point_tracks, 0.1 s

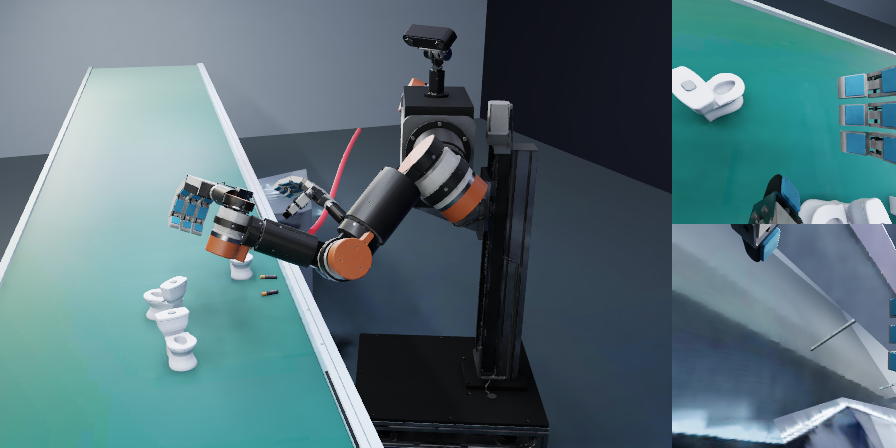R -178 -54 2834, -70 70 15, 9 30 -95, 141, tips -102 -34 149, -164 -200 127, -135 -219 125, -105 -237 123. L -321 28 1933, -32 94 13, -78 -34 52, 68, tips -101 58 140, -115 140 143, -86 154 141, -57 167 137. Base. Head 46 40. Camera 840, 0 -94 -34
0: (310.1, 186.1, 2.816)
1: (286.6, 203.2, 2.911)
2: (288.1, 215.6, 2.757)
3: (-0.102, -0.034, 0.149)
4: (-0.164, -0.200, 0.127)
5: (-0.135, -0.219, 0.125)
6: (-0.105, -0.237, 0.123)
10: (222.0, 190.1, 1.917)
11: (195.5, 229.3, 1.956)
12: (220.0, 241.6, 1.910)
13: (-0.101, 0.058, 0.140)
14: (-0.115, 0.140, 0.143)
15: (-0.086, 0.154, 0.141)
16: (-0.057, 0.167, 0.137)
base: (0.000, 0.000, 0.000)
head: (0.796, 0.696)

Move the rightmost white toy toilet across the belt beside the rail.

0: (310.1, 186.2, 2.816)
1: (286.6, 203.2, 2.911)
2: (288.1, 215.6, 2.758)
10: (231.2, 186.0, 1.955)
11: (204.0, 223.1, 1.999)
12: (226.7, 236.6, 1.945)
16: (-0.057, 0.166, 0.137)
